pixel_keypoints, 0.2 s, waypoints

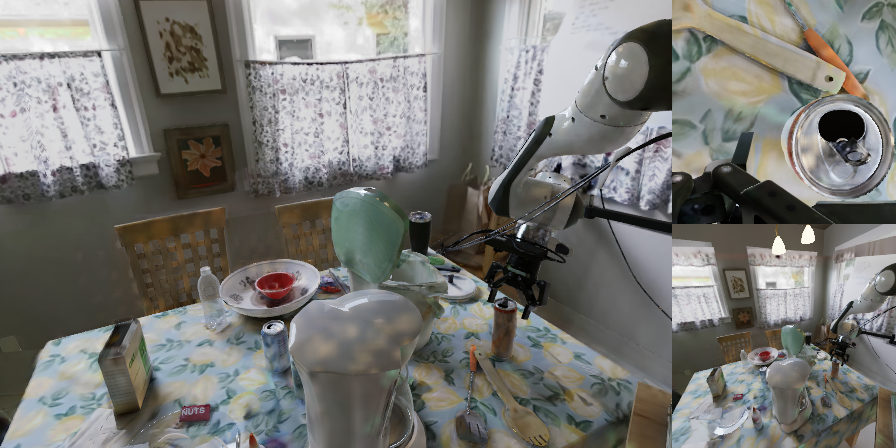R 421 215 941, -28 95 12, -56 -26 79, 88. Camera 701, -6 -93 -37

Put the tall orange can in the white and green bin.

R685561503687644504649615503
